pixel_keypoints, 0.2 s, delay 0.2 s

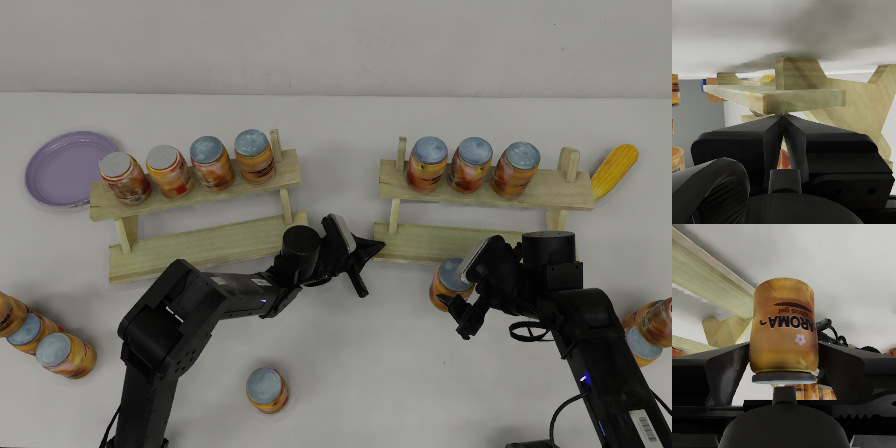R 189 93 776, -52 -4 86, -64 69 -35, 64. L 82 42 927, 88 -24 41, -41 -81 42, 0. Camera 892, -1 -47 -88

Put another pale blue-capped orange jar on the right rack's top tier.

R746534493689498490665535503 L487562507539531510543544510
